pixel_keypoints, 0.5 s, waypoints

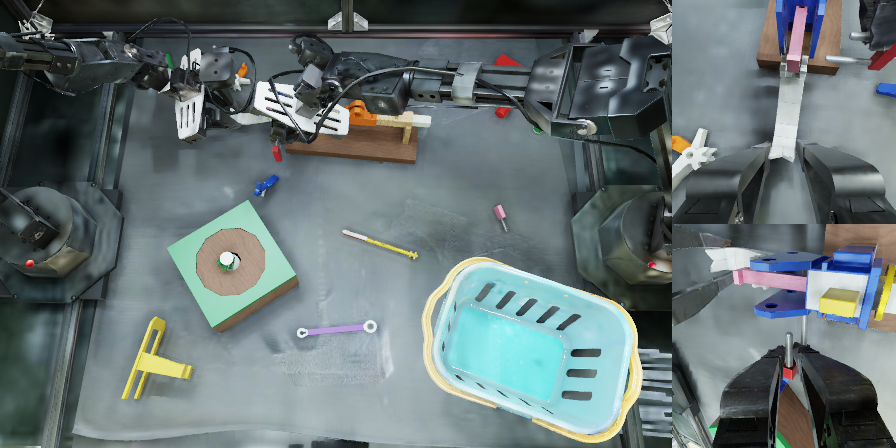R -95 -141 883, -45 22 86, 89 22 41, 5. L -178 -188 946, 60 21 77, 4 96 -29, 20. Camera 862, -2 -32 -95

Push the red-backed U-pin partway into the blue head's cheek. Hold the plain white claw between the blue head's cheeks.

R471311473433352475444357474 L349300497403349500404333494
